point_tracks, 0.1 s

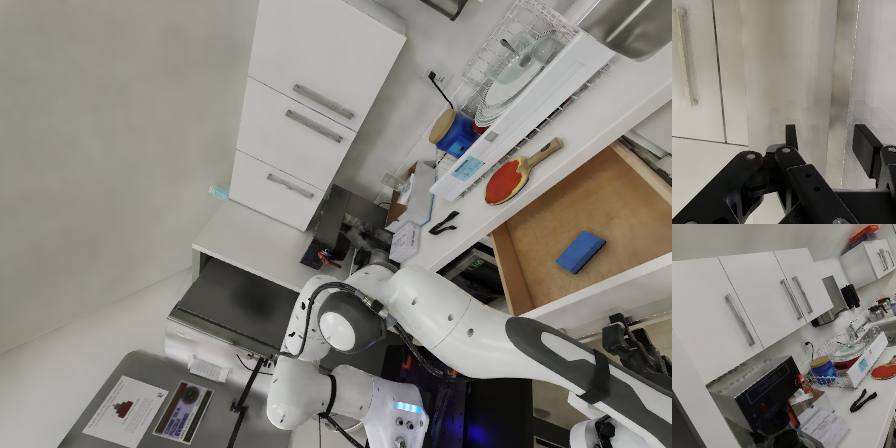R 566 200 521, 44 -55 71, -81 -58 5, 45. Camera 540, -90 -41 -14
0: (653.1, 388.2, 0.436)
1: (643.0, 337.2, 0.520)
2: (613.8, 317.0, 0.523)

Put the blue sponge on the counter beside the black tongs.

0: (650.5, 385.6, 0.438)
1: (639.1, 334.4, 0.523)
2: (610.4, 315.0, 0.525)
